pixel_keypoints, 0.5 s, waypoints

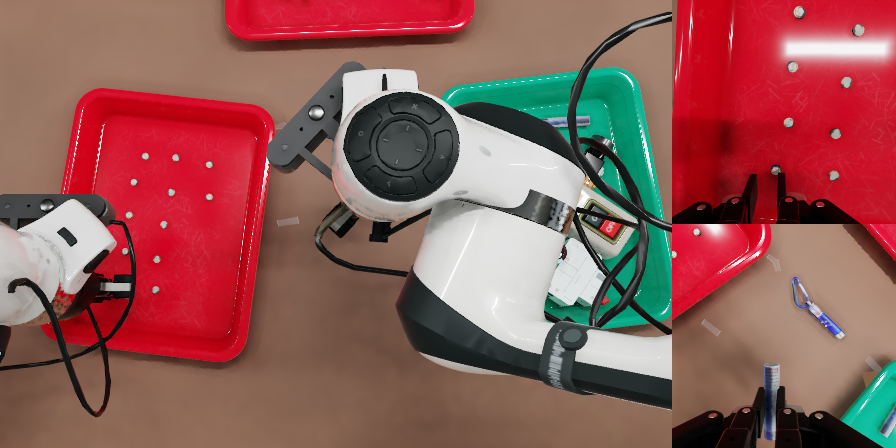R 38 -40 757, -1 2 100, 68 -73 2, 13. L -295 85 838, 2 15 99, 100 -1 -2, 21. Camera 865, -2 -14 -99

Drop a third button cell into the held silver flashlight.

R536325569533384556533360558 L237588512291595511262596511
